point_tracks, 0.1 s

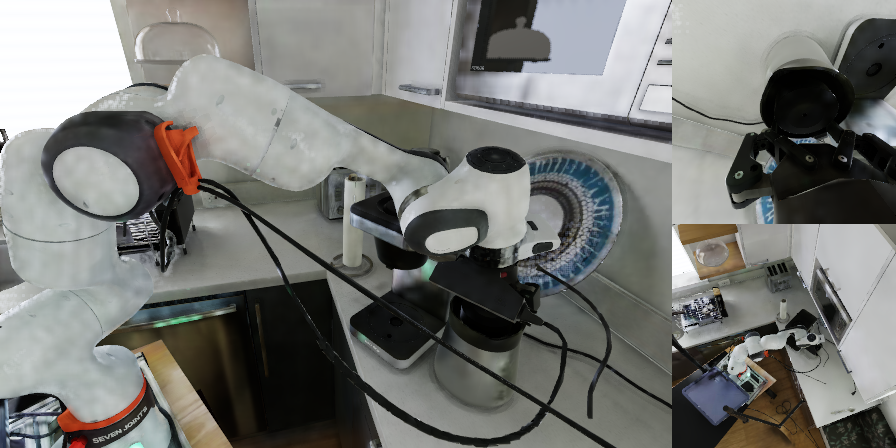R 306 161 641, 29 72 63, -69 -31 66, 87. Camera 601, -2 -90 -44
0: (493.6, 267.4, 0.565)
1: (521.6, 320.0, 0.606)
2: (466.7, 294.1, 0.676)

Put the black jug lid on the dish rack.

0: (483.7, 262.0, 0.578)
1: (499.8, 308.2, 0.635)
2: (466.7, 293.1, 0.677)
